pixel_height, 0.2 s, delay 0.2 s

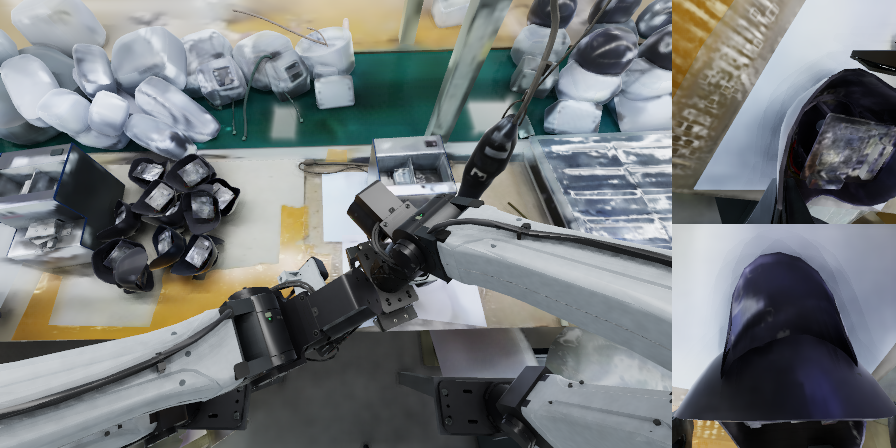R 49 501 108, -27 96 -11, 37 0 -93, 96. L 23 498 78, 42 87 26, 67 -49 55, 3. Camera 543, -1 90 44, 100 2 0

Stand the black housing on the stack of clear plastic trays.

R366294032498501500501 L354310045500500500497
